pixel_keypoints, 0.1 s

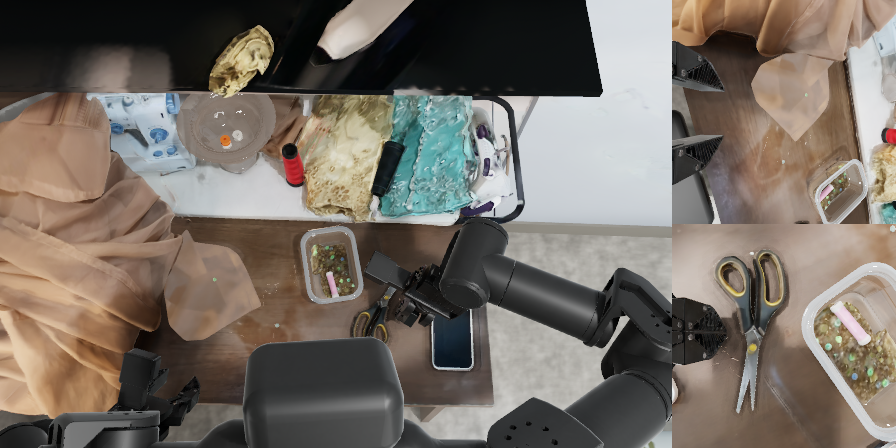R 136 173 1242, -18 31 94, 45 -82 35, 0. L -268 267 1054, 16 -18 97, 96 24 -11, 48. Camera 1223, -1 -40 -91

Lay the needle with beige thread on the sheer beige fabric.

R587609487567633489570623487 L312783500363742500324724500
